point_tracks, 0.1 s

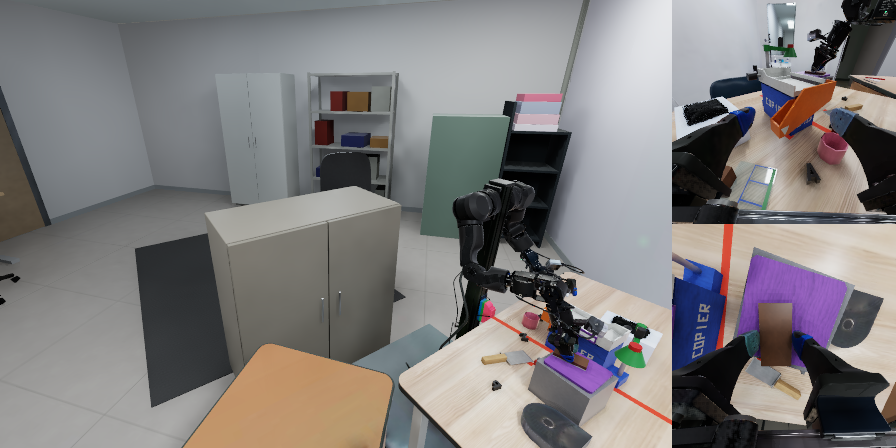R 679 378 914, 30 95 7, -71 28 -64, 40. L 857 262 1211, -18 26 -95, -98 -8 17, 95. Camera 843, 0 -92 -39
0: (561.2, 316.5, 0.905)
1: (574.2, 349.7, 0.933)
2: (569.3, 360.9, 0.894)
10: (546.5, 279.1, 1.324)
11: (544.2, 290.8, 1.220)
12: (577.2, 294.3, 1.201)

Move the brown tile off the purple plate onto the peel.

0: (561.2, 316.4, 0.905)
1: (573.9, 350.3, 0.931)
2: (569.5, 360.3, 0.897)
